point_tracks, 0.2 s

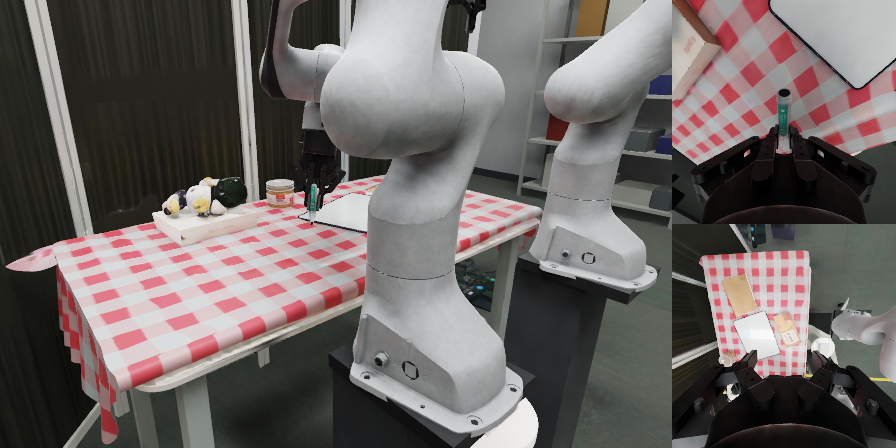R 269 -447 993, -2 93 37, 63 30 -72, 85. L -51 -50 968, -12 98 13, 99 11 12, 14. Camera 378, 0 -94 -33
0: (458.6, -28.7, 0.949)
1: (434.2, 31.3, 1.031)
2: (471.4, 30.2, 0.955)
10: (319.8, 148.3, 0.953)
11: (321.1, 202.7, 0.970)
12: (306.0, 201.0, 0.966)

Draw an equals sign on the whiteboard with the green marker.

0: (458.5, -28.7, 0.949)
1: (434.1, 31.3, 1.031)
2: (471.4, 30.2, 0.955)
10: (325.4, 145.5, 0.964)
11: (322.1, 198.2, 0.993)
12: (313.3, 197.2, 0.987)
